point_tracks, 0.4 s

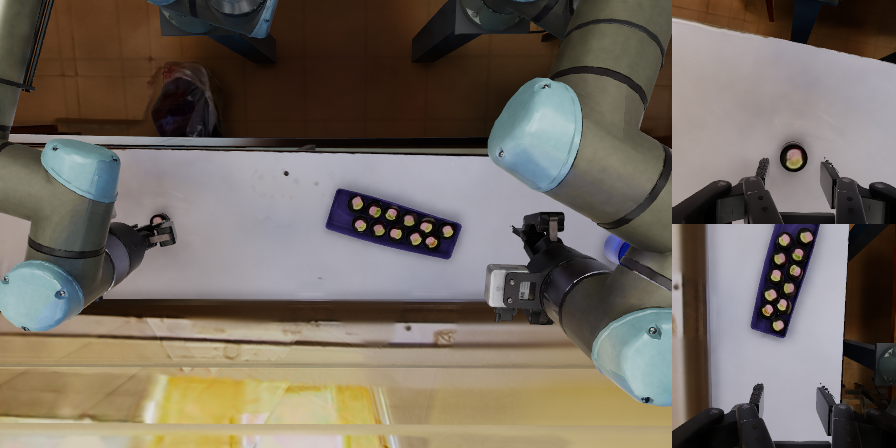R 250 36 679, 1 -21 98, 1 -98 -21, 48. L -303 10 820, 2 -21 98, 98 -17 -6, 47. Camera 848, -1 21 -98
0: (558.3, 278.7, 0.561)
1: (518.9, 274.8, 0.686)
2: (523.1, 225.8, 0.672)
10: (117.7, 249.0, 0.703)
11: (170.3, 226.5, 0.818)
12: (130.5, 233.6, 0.822)

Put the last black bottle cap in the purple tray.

0: (558.1, 278.7, 0.562)
1: (518.9, 274.7, 0.686)
2: (523.0, 225.9, 0.672)
10: (123.5, 243.6, 0.722)
11: (174.2, 222.4, 0.837)
12: (135.1, 229.4, 0.841)
